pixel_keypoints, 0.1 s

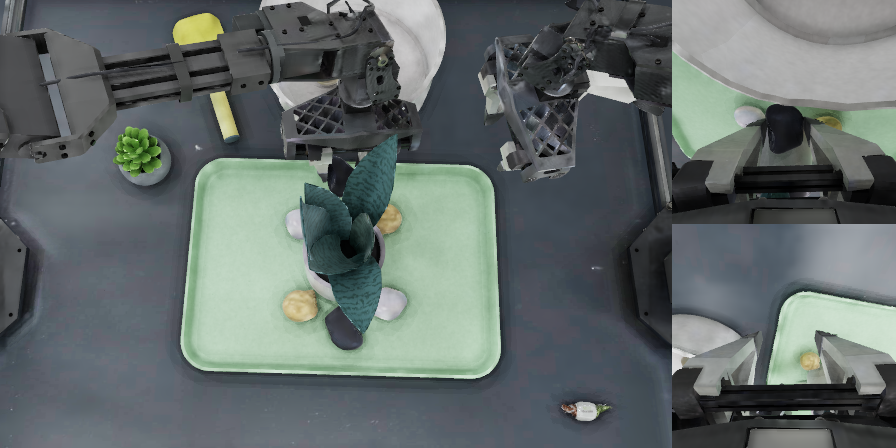R 187 -94 745, -13 31 94, 20 94 -28, 54. L 8 -59 775, -11 53 84, 98 -9 19, 36. Camera 791, 1 -28 -96

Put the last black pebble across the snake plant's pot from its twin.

R707299500654333501672424499 L521356533524450527491453531
